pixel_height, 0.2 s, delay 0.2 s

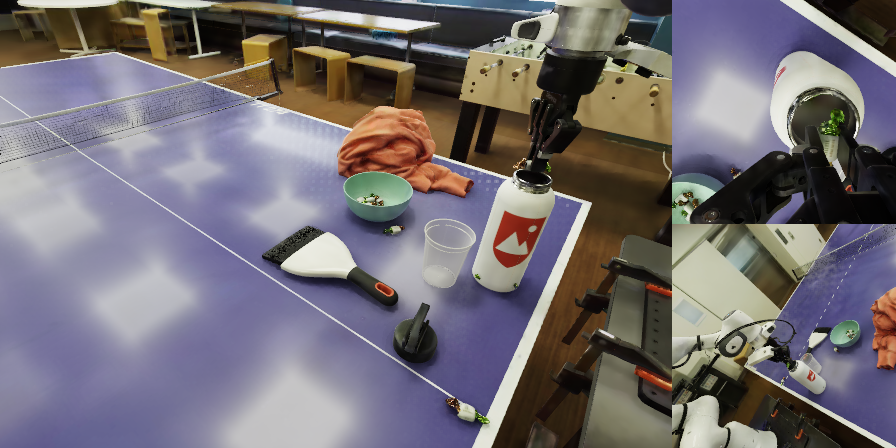R 334 249 535, 2 100 0, -14 0 -99, 17. Camera 506, 1 58 81, 100 -2 0

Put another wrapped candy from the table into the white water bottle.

R538164253500497502483
